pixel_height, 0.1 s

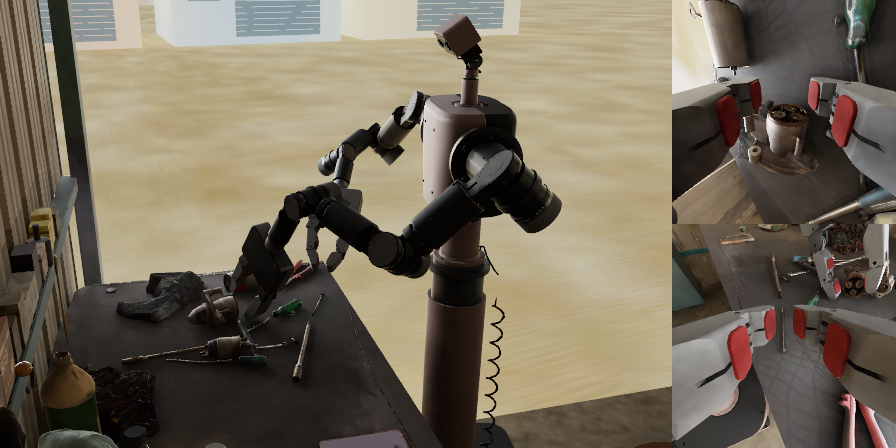R -38 765 1759, -18 55 -81, -98 0 21, 29. L -238 819 1654, -36 79 49, 46 61 -64, 67. Base. Camera 856, 0 34 94, 100 0 0

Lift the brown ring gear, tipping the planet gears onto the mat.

R322267091500500500501 L244303037500509499500 B500500500
